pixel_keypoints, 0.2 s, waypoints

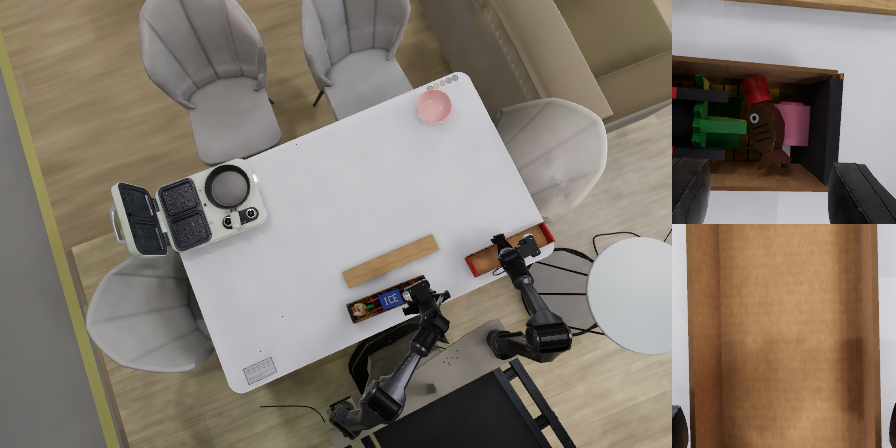R 601 97 1447, 35 -4 94, 41 90 -11, 82. L 280 236 1356, 2 -22 98, 92 -38 -10, 43. Camera 1497, -1 -15 -99

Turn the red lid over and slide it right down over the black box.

R670548511661520511676564509 L592629500594600500574613500
